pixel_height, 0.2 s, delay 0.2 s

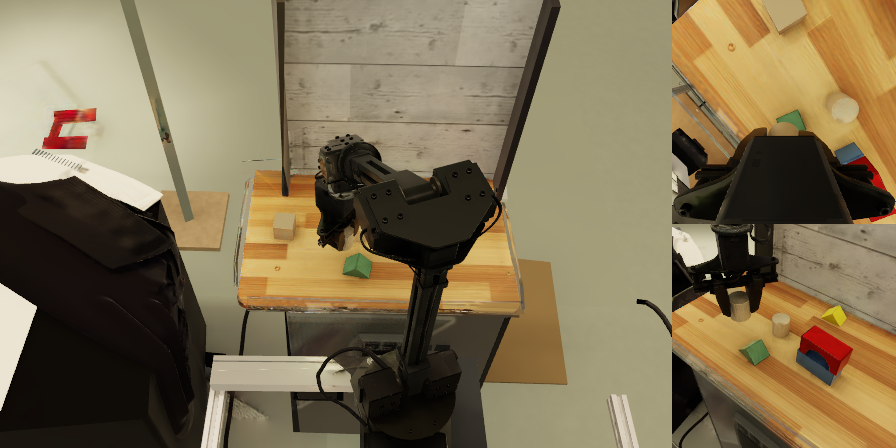R 7 726 533, 0 100 -1, 59 0 81, 27. Camera 809, 0 80 60, 100 0 0

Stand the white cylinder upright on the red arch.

R382221093499494500473
